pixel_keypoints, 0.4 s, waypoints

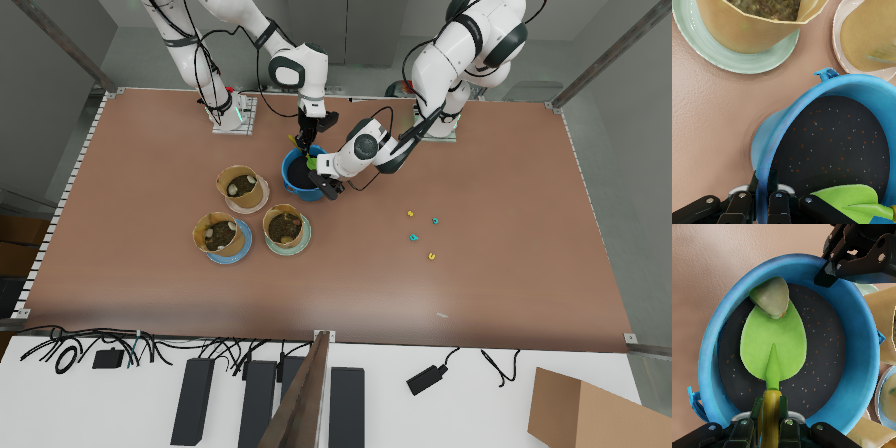R -122 -291 994, -17 67 72, -46 60 -66, 17. L -47 -156 980, -38 15 91, -67 -73 -16, 11. Camera 1047, 1 -31 -95

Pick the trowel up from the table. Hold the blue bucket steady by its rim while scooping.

R473352503471393497469396507 L501427505488439506491445504
